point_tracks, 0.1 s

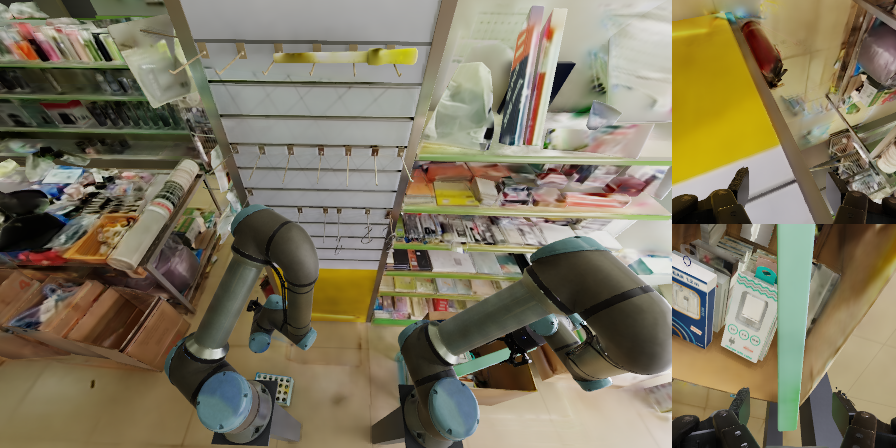R 629 509 1001, -46 69 57, 28 72 -64, 70. L -335 361 1187, -22 -18 96, -92 -28 -27, 66. Camera 2110, 0 -67 -74
0: (521.6, 339.8, 0.933)
1: (487.6, 341.2, 1.030)
2: (503.2, 364.9, 0.972)
10: (263.2, 314.3, 1.072)
11: (255.3, 299.2, 1.176)
12: (273.7, 302.9, 1.199)

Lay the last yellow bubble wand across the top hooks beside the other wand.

0: (521.7, 339.8, 0.933)
1: (487.6, 341.2, 1.030)
2: (503.2, 365.0, 0.972)
10: (253.4, 321.7, 1.099)
11: (246.6, 309.7, 1.206)
12: (265.0, 311.7, 1.225)
